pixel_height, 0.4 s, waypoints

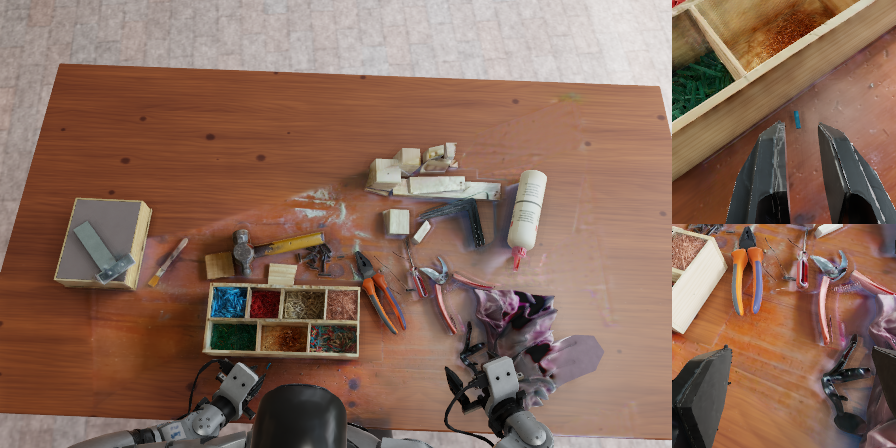R 254 941 86, -32 60 73, 93 8 35, 80. L -144 1042 75, 46 65 61, 80 1 -61, 18. Camera 1092, 1 94 35, 100 -1 0

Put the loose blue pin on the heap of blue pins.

L264370025499500499499
